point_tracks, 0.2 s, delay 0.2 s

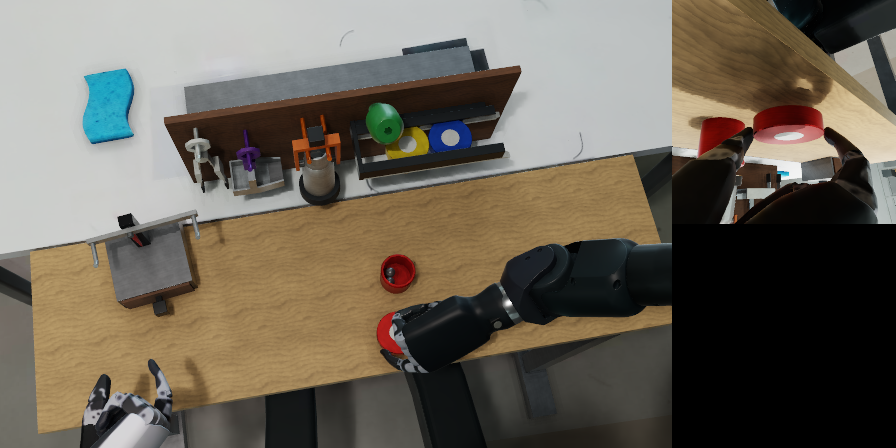R 89 145 995, -57 -9 82, -56 77 -30, 56, tips 6 86 175, 8 159 188, -6 95 121, -25 98 124, -43 98 120. L -241 175 847, -32 -74 59, 94 -31 13, 45, tips 4 109 164, 5 176 168, 14 112 108, 34 115 106, 51 120 104. Camera 1021, 0 -31 -95
0: (464.7, 352.2, 0.896)
1: (416.6, 308.5, 1.006)
2: (386.3, 354.3, 0.983)
3: (0.006, 0.086, 0.175)
4: (0.008, 0.159, 0.188)
5: (-0.006, 0.095, 0.121)
6: (-0.025, 0.098, 0.124)
7: (-0.043, 0.098, 0.120)
10: (144.5, 473.7, 0.776)
11: (154.3, 366.4, 0.852)
12: (99.1, 385.3, 0.843)
13: (0.004, 0.109, 0.164)
14: (0.005, 0.176, 0.168)
15: (0.014, 0.112, 0.108)
16: (0.034, 0.115, 0.106)
17: (0.051, 0.120, 0.104)

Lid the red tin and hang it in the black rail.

0: (480.4, 327.2, 0.841)
1: (416.5, 289.6, 0.939)
2: (401.8, 307.7, 0.929)
10: (144.4, 473.5, 0.776)
11: (155.6, 365.8, 0.852)
12: (97.4, 385.7, 0.843)
